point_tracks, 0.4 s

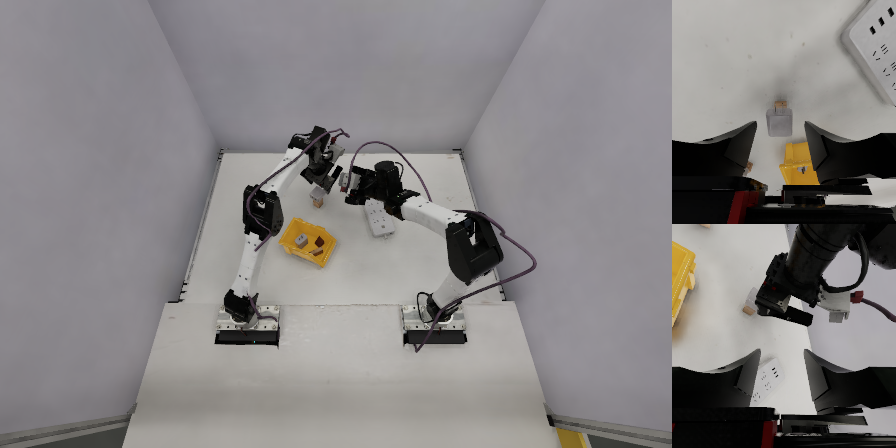R 61 -138 980, -71 -27 65, 22 -96 -17, 71. L -62 -151 1072, 23 20 95, 80 52 -30, 80. Camera 974, 0 -49 -87
0: (381.0, 191.6, 0.903)
1: (350.4, 197.5, 0.988)
2: (356.3, 172.2, 0.973)
10: (310.2, 173.3, 0.958)
11: (330.2, 191.2, 1.057)
12: (310.0, 179.0, 1.087)

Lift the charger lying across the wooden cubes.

0: (381.0, 191.6, 0.903)
1: (350.4, 197.4, 0.988)
2: (356.2, 172.2, 0.973)
10: (311.0, 176.5, 0.976)
11: (330.2, 193.6, 1.077)
12: (310.0, 181.9, 1.105)
